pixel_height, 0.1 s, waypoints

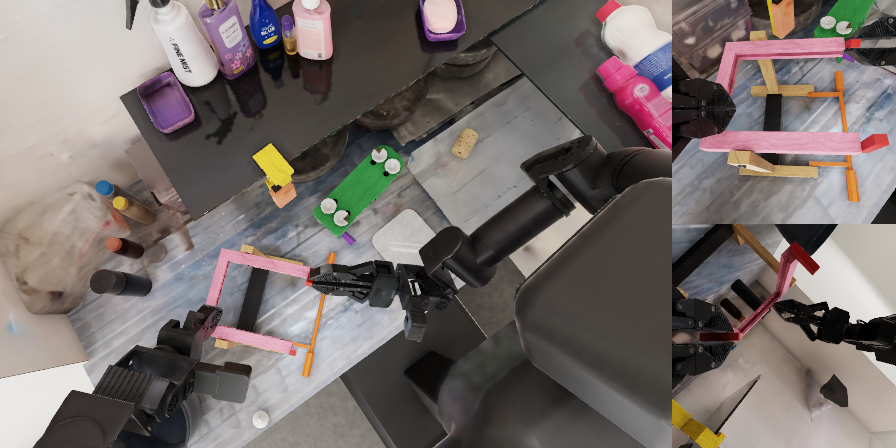R -41 773 63, -99 -15 8, 16 -70 70, 10. L -234 760 -3, 8 91 41, -19 42 -89, 0. Camera 950, 0 98 22, 100 0 0

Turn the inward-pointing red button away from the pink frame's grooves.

R316276181474500505490 L214313191
